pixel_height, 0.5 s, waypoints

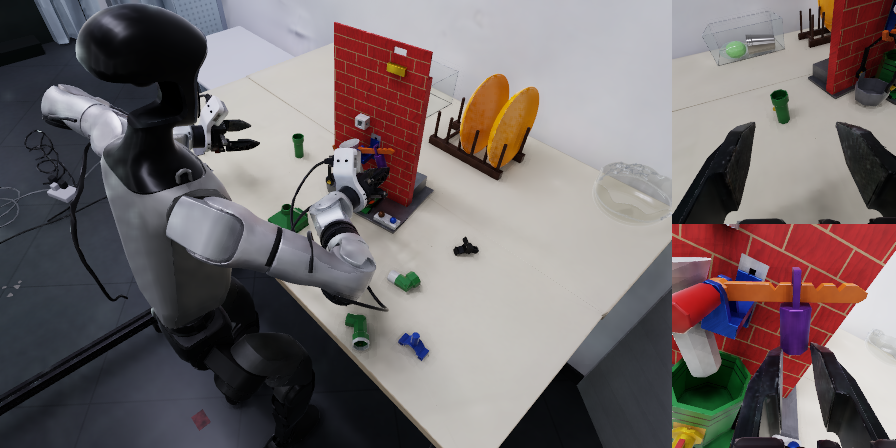R 91 561 695, 62 5 79, 73 -40 -55, 18. L -193 564 832, 85 25 45, 43 14 -89, 59. Camera 683, 0 72 70, 100 0 0

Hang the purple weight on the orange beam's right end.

R379176108508500512482 L251134120500500500501
